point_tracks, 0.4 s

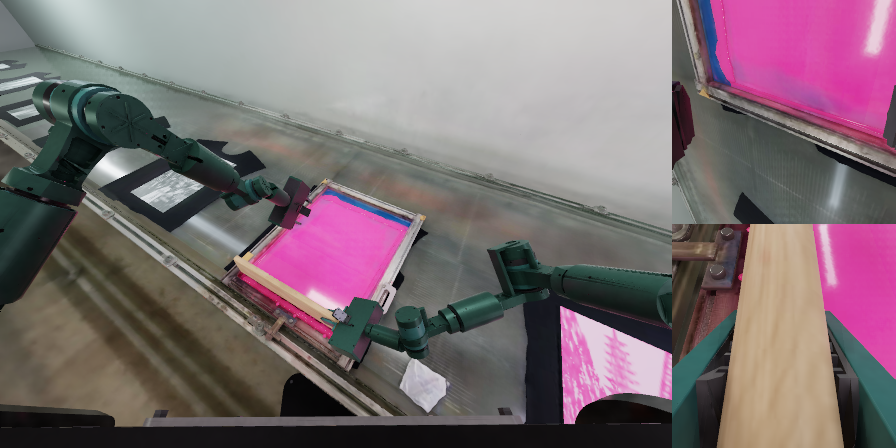R -25 290 716, -68 7 73, 52 -65 55, 23. L -119 -44 828, 19 15 97, -43 90 -6, 80. Base. Camera 833, 0 -66 -75
0: (356.7, 326.3, 0.629)
1: (324.3, 322.6, 0.704)
2: (331.7, 310.7, 0.728)
10: (290.5, 204.1, 0.711)
11: (297.1, 224.2, 0.825)
12: (309.0, 199.5, 0.830)
base: (0.000, 0.000, 0.000)

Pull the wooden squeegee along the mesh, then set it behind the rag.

0: (363.8, 315.4, 0.627)
1: (332.3, 309.4, 0.708)
2: (335.7, 304.0, 0.719)
10: (290.5, 204.1, 0.711)
11: (297.1, 224.2, 0.825)
12: (309.0, 199.4, 0.830)
